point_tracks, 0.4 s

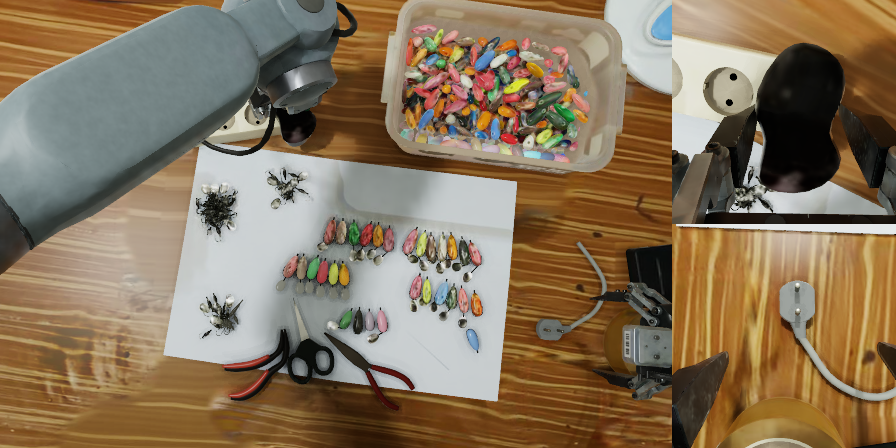R 348 149 690, -37 9 93, 1 -100 10, 93. L -65 -166 711, -7 -2 100, 92 -39 5, 53. Camera 748, 3 -10 -99
0: (681.7, 346.5, 0.579)
1: (595.2, 377.3, 0.685)
2: (592.1, 292.0, 0.696)
10: (286.4, 82.1, 0.591)
11: (313.1, 94.7, 0.713)
12: (264.7, 114.4, 0.709)

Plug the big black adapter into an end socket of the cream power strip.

0: (663.1, 341.4, 0.602)
1: (581.5, 350.8, 0.710)
2: (579.4, 311.4, 0.715)
10: (285.3, 85.6, 0.596)
11: (298.6, 103.3, 0.716)
12: (277.2, 111.9, 0.715)
